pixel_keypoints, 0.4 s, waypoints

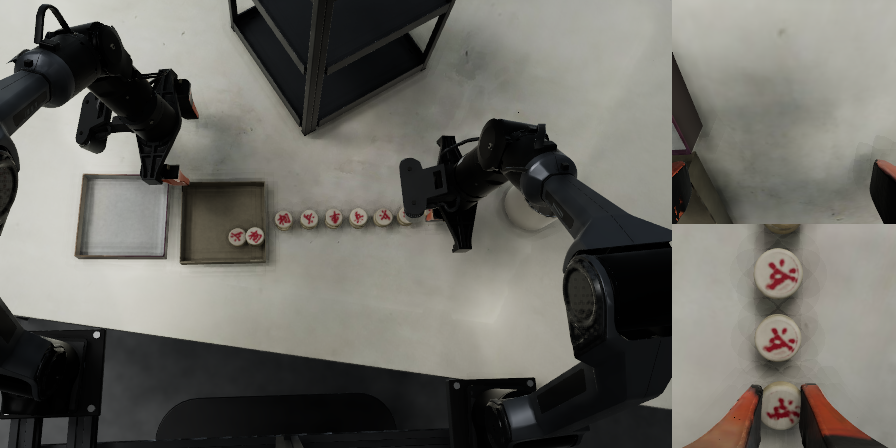R 143 -22 884, -25 29 92, -8 -96 28, 24. L -224 -113 877, 23 29 93, 6 -96 28, 100. Camera 858, 9 -28 -96

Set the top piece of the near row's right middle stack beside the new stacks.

R630443521594502519592471516
